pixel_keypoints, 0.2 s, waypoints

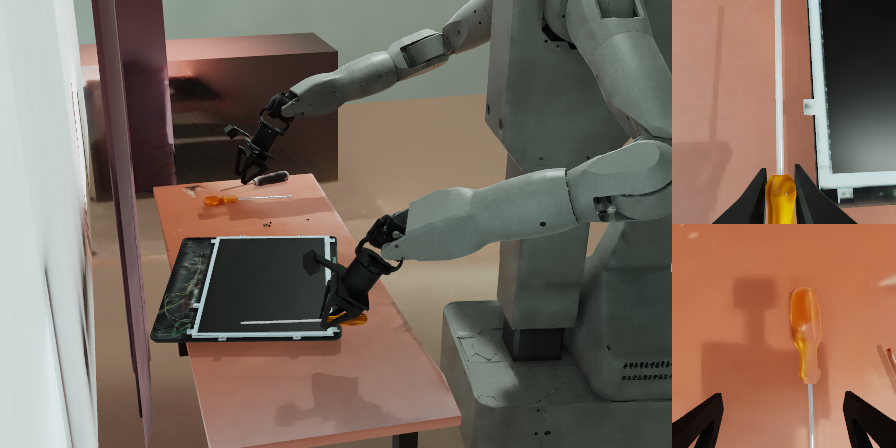R -252 -130 2305, -53 84 12, -29 -31 90, 74. L -18 178 1591, -56 74 38, -1 -46 89, 17. Base. Camera 877, 0 -92 -39

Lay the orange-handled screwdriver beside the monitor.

R429375504410439504403422507 L529579497492645490492654499 B500500500
